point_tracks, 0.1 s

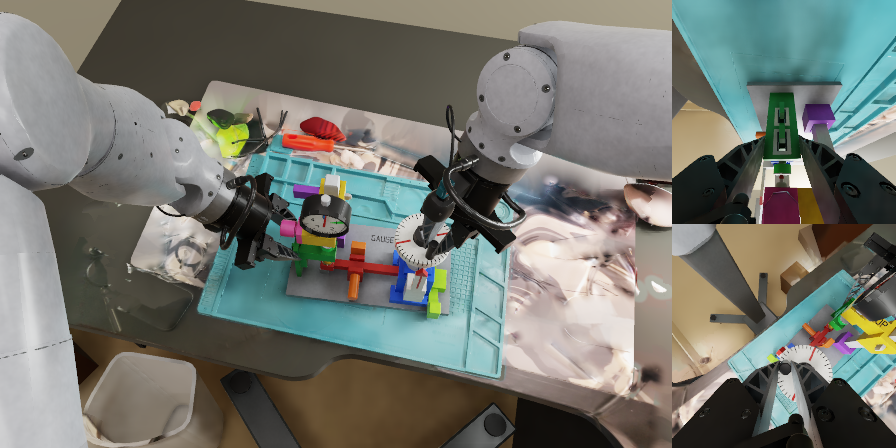R 123 28 669, -28 63 73, -60 -70 38, 12. L -52 31 780, 63 44 64, 13 -87 47, 36. Camera 790, 0 -48 -88
0: (477.8, 181.6, 0.582)
1: (441.7, 255.6, 0.664)
2: (424.8, 237.5, 0.675)
10: (239.9, 207.2, 0.704)
11: (303.7, 228.1, 0.793)
12: (297.6, 262.0, 0.767)

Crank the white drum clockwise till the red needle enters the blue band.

0: (471.9, 181.6, 0.582)
1: (432.9, 252.2, 0.666)
2: (422.3, 240.8, 0.673)
10: (239.8, 207.1, 0.704)
11: (301.8, 238.7, 0.785)
12: (299.6, 250.8, 0.775)
